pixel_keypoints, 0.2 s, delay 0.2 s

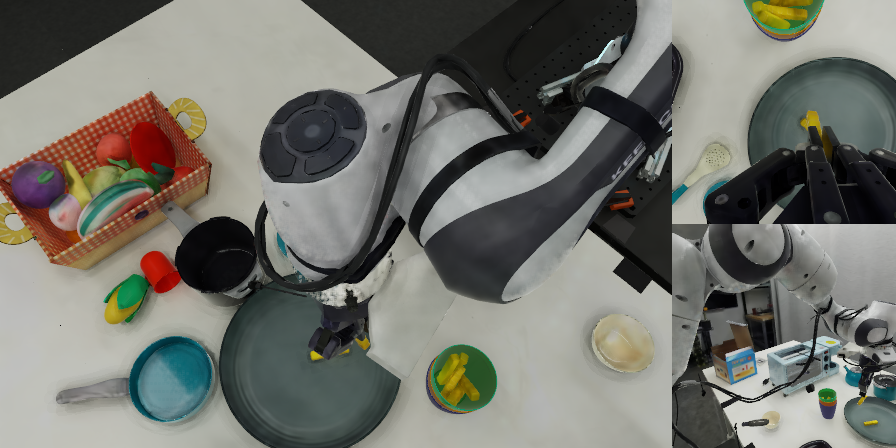R 27 121 615, 13 52 85, -55 75 -37, 9. Camera 756, 1 -45 -89

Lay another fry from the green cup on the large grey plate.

R419580613466651565458671568
